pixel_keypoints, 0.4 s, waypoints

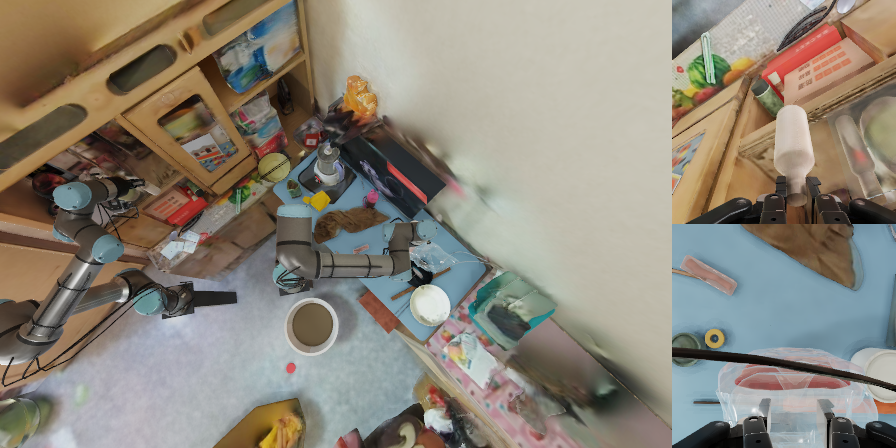R 339 93 1236, 3 24 97, 63 -76 17, 40. L -794 -170 1035, -9 -30 95, -99 15 -4, 18. Camera 1425, 0 -26 -96

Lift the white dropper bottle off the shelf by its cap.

R543502461537515467540509463 L255495462288483467292486463
